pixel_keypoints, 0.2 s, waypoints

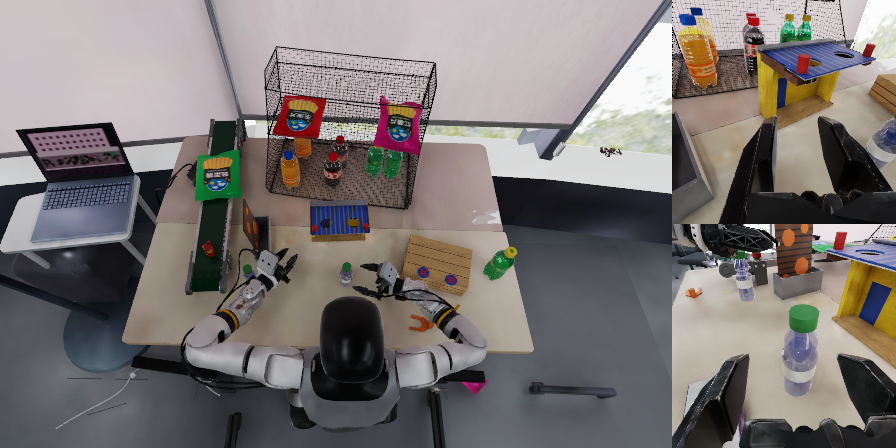R 69 154 1105, -91 -16 39, 36 -79 50, 65. L -131 85 1090, 54 -63 57, 84 43 -33, 29. Camera 1126, 2 -51 -86

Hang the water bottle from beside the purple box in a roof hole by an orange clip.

R565597546522604534531562536 L427606489459564497441554498
